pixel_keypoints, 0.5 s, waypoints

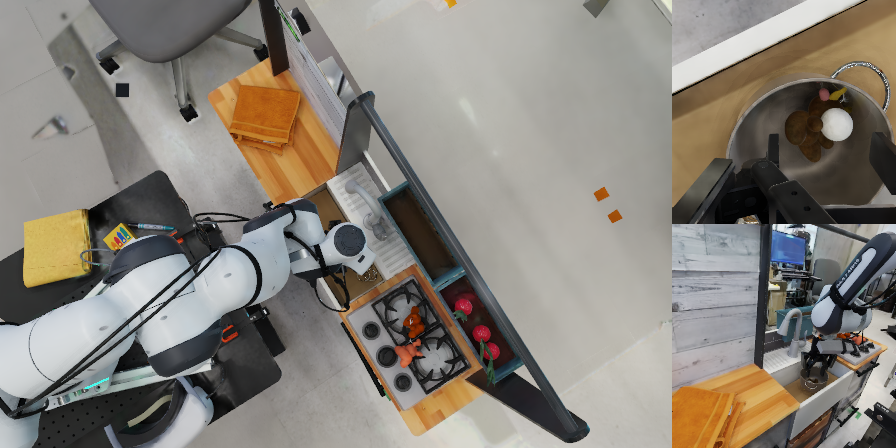R -4 68 1331, -11 10 99, -12 -99 8, 62. Camera 1308, 1 -11 -99

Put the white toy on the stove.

R504533535501558532498513532
